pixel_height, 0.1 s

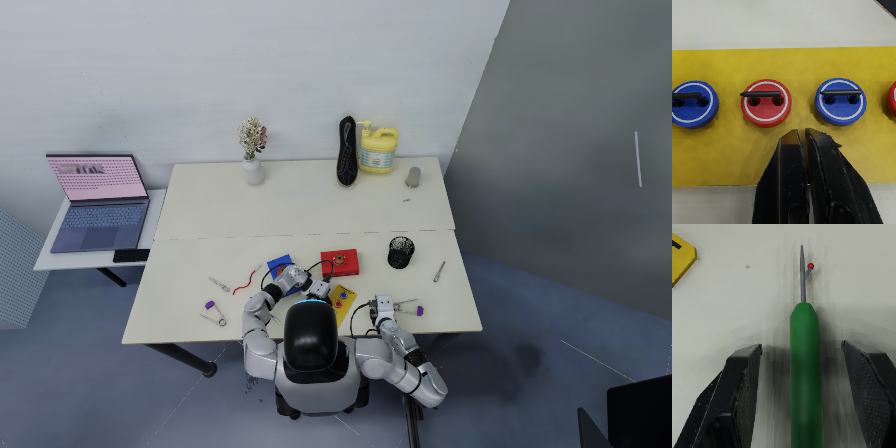R 129 1199 408, -14 71 69, 99 9 12, 37. L -38 1200 428, 67 63 -40, -51 0 -86, 3. Camera 1213, -1 84 54, 100 1 0

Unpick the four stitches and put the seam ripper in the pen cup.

R378310014500500500463 L328307000498499505499
